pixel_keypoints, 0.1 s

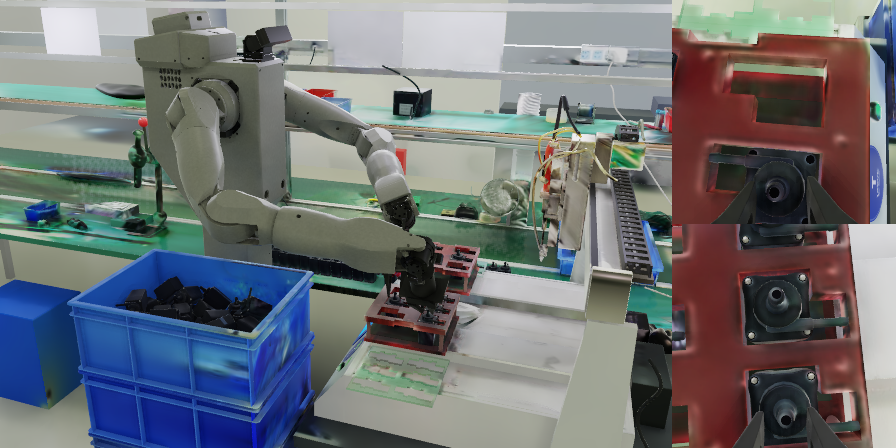R 221 205 1539, 21 66 72, 91 13 -38, 22. L 151 177 1639, -12 95 -30, -97 -5 25, 27. Camera 1017, 0 -94 -34

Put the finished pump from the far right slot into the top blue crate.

R585585502585626501598630503 L562539503547605504568607503
